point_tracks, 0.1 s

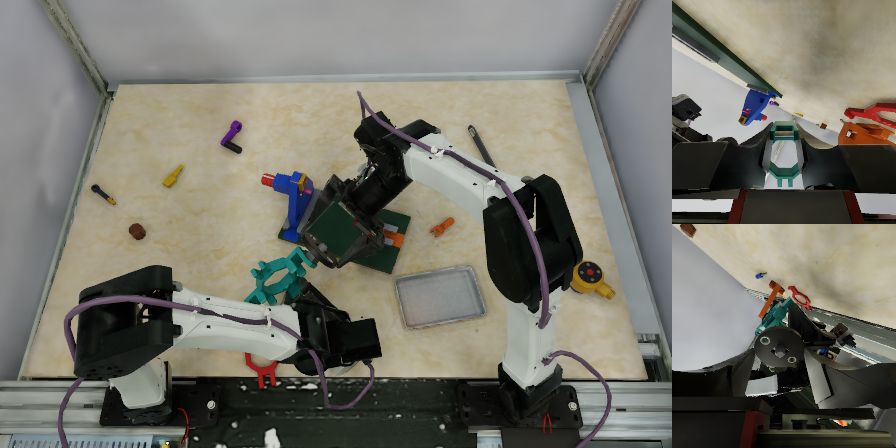R -19 34 886, -67 61 42, 73 66 18, 78. L -66 120 943, -4 -25 97, -70 70 15, 32. Camera 953, -4 -49 -87
0: (374.6, 198.9, 0.835)
1: (303.1, 225.1, 0.877)
2: (345.6, 263.4, 0.894)
10: (297.0, 320.4, 0.827)
11: (289.1, 301.5, 0.947)
12: (309.2, 281.7, 0.939)

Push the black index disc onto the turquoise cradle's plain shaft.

0: (372.1, 203.0, 0.839)
1: (309.8, 236.9, 0.883)
2: (333.9, 258.7, 0.894)
10: (297.1, 320.4, 0.827)
11: (295.3, 295.5, 0.944)
12: (303.0, 287.8, 0.941)
